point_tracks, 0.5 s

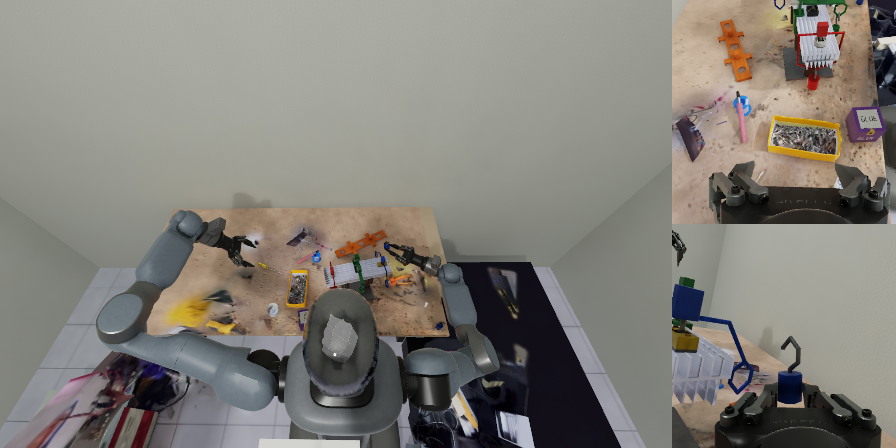R 245 110 1302, -84 -37 40, 51 -79 34, 26. L -335 134 1129, 56 45 69, 10 79 -60, 88. Camera 1254, -3 -62 -78
0: (411.8, 257.8, 1.254)
1: (385.6, 251.3, 1.294)
2: (389.9, 243.3, 1.310)
10: (230.2, 245.0, 1.047)
11: (253.5, 268.4, 1.097)
12: (255.5, 245.7, 1.162)

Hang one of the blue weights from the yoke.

0: (405.3, 270.6, 1.289)
1: (381.4, 260.2, 1.329)
2: (383.4, 257.2, 1.338)
10: (230.3, 245.0, 1.047)
11: (253.6, 268.5, 1.097)
12: (255.6, 245.5, 1.162)
